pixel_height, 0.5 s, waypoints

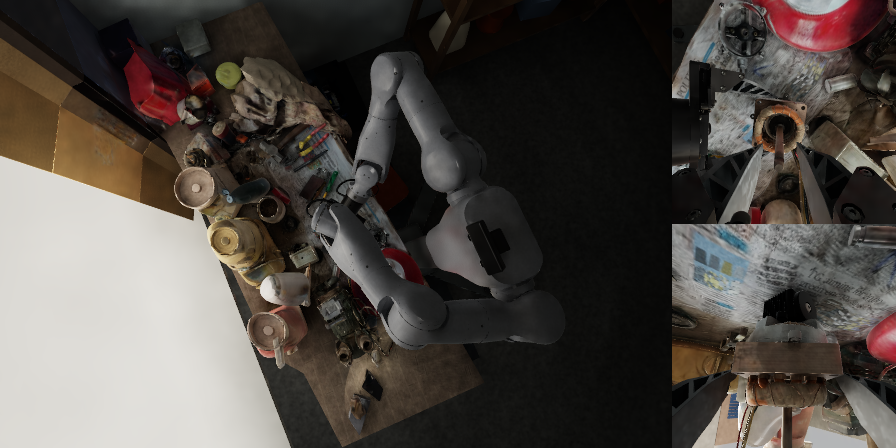R -2 1267 132, -43 57 -70, 85 0 -52, 81. L -10 1175 113, 1 100 -1, -40 0 -92, 28. Camera 1352, 0 99 12, 100 0 0

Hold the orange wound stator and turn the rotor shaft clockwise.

R344215122500500500501 L332231247501500501511
